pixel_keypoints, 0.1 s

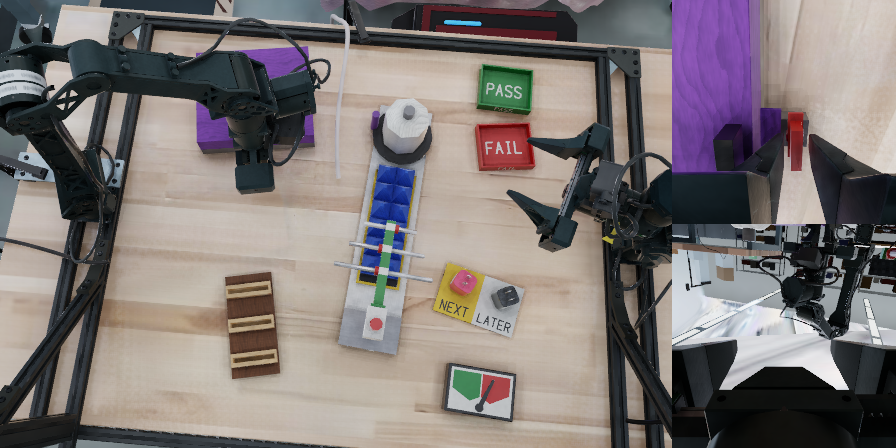R 272 -80 822, -92 -39 7, -40 90 -17, 80. L -137 -121 987, -1 27 96, 11 96 -27, 16. Camera 964, 0 -26 -97

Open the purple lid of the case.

R766466500 L411350497421412497420379498
